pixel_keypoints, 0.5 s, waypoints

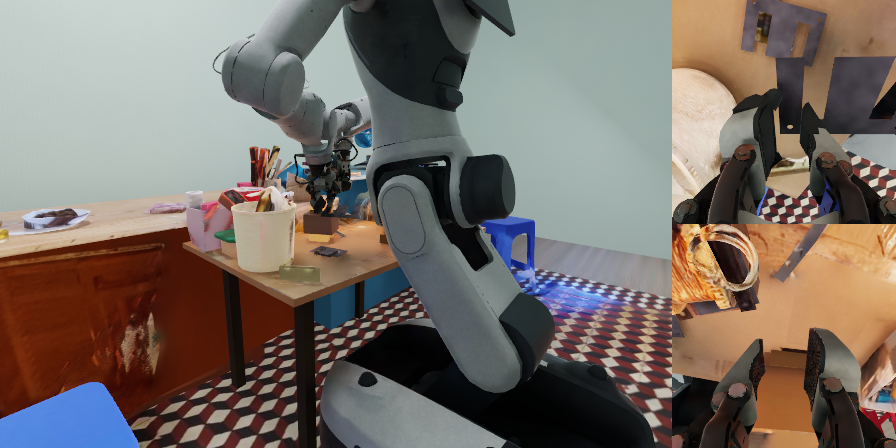R 19 -127 1300, -3 97 25, 48 -21 85, 30. L -31 -44 1018, 8 85 52, 96 8 -27, 13. Camera 352, 0 -97 -23

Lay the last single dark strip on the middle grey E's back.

R513438535503484550516481540 L471427631476482609470481605
